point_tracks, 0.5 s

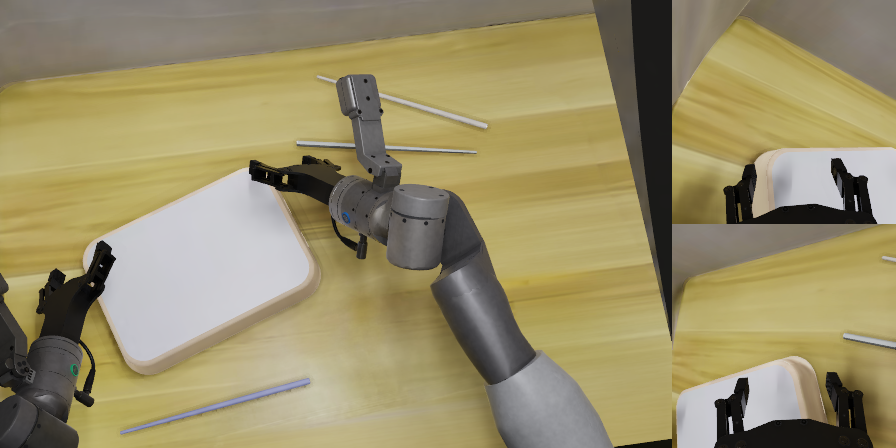R -67 -74 1055, -59 -30 75, 80 -11 59, 72. L -315 49 1027, -4 -66 75, 82 -46 -36, 72. Camera 1100, 0 -25 -97
0: (339.5, 191.4, 0.965)
1: (251.5, 168.3, 1.028)
2: (313.0, 163.0, 1.082)
10: (59.1, 338.4, 0.937)
11: (106.7, 247.5, 1.011)
12: (53.6, 280.5, 1.044)

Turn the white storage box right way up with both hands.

0: (329.8, 191.7, 0.971)
1: (241.7, 169.6, 1.032)
2: (302.7, 164.9, 1.088)
10: (58.7, 342.4, 0.941)
11: (104.8, 250.8, 1.014)
12: (53.4, 284.9, 1.048)
